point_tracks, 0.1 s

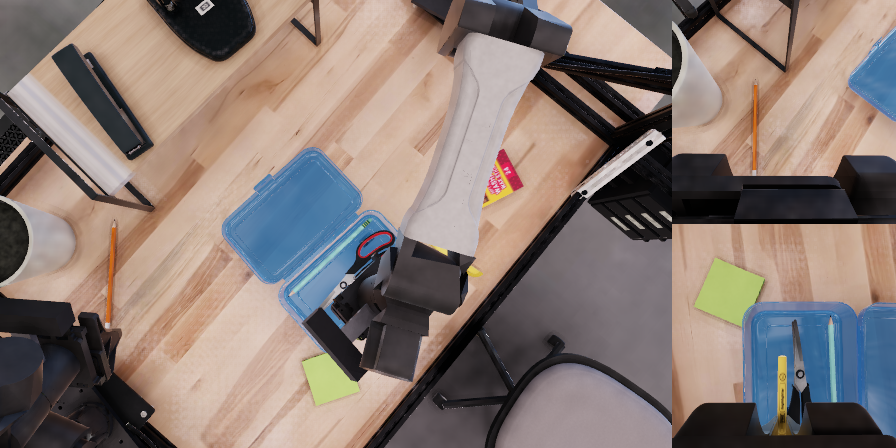R 60 91 655, -28 26 92, -66 -75 1, 7. L -330 159 610, 5 -48 88, 100 7 -1, 37. Camera 723, 1 -6 -100
0: (410.3, 271.7, 0.544)
1: (381.4, 290.7, 0.654)
2: (369.7, 277.3, 0.655)
10: (49.5, 408.0, 0.505)
11: (122.7, 337.3, 0.609)
12: (83.0, 334.4, 0.610)

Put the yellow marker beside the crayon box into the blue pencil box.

0: (411.4, 274.7, 0.547)
1: (383.4, 293.8, 0.657)
2: (374.5, 284.1, 0.658)
10: (46.5, 409.5, 0.524)
11: (116.9, 340.8, 0.630)
12: (77.9, 338.5, 0.630)
